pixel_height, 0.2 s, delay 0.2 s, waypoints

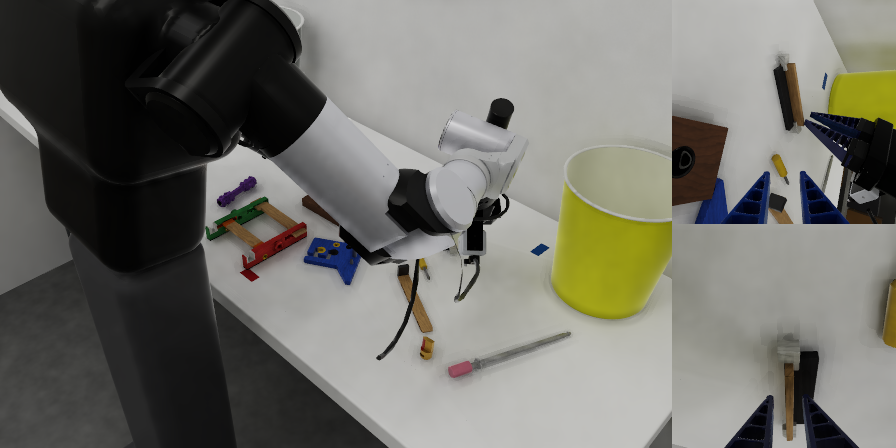R 214 783 965, 0 94 34, -100 0 0, 21. L 41 724 1039, 87 49 -9, 47 -87 -16, 22. Camera 822, -1 62 78, 100 1 0

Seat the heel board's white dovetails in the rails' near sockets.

R453235027500499500499 L361183099500500500499
